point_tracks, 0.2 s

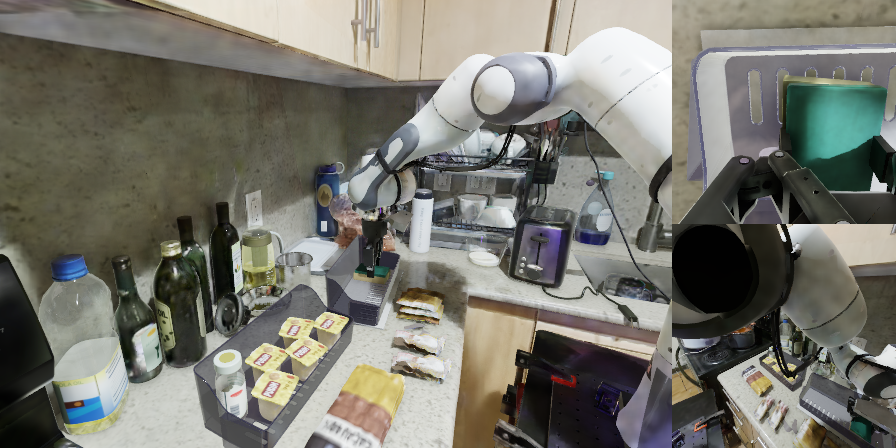R 112 140 1061, 2 96 28, -35 27 -90, 56. Camera 487, 1 -95 -31
0: (373.9, 232.5, 1.027)
1: (376.5, 265.8, 1.095)
2: (370.2, 275.7, 1.026)

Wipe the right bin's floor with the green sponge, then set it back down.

0: (377.4, 218.3, 1.008)
1: (377.1, 254.9, 1.061)
2: (374.3, 259.4, 1.029)
